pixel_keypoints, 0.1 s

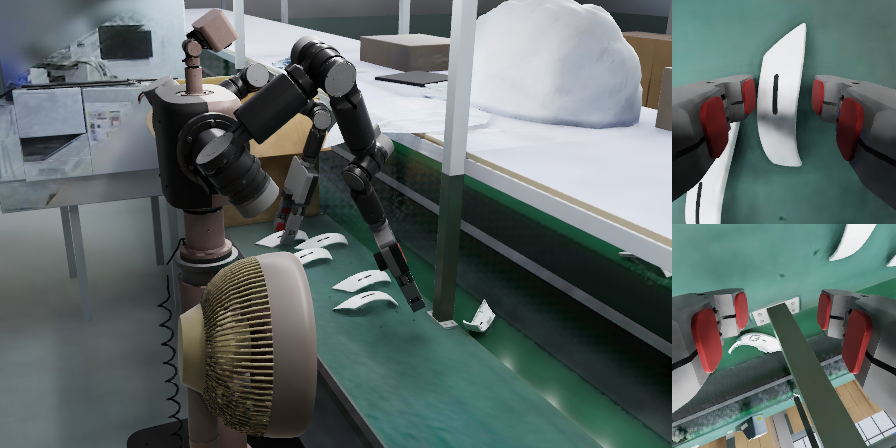R 190 172 1775, 36 64 68, -21 -65 73, 79. L -178 41 2332, -32 87 37, -32 -47 82, 68. Camera 867, 0 -94 -34

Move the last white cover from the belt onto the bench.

R579563491602629489578591492 L457463496442501498450522494
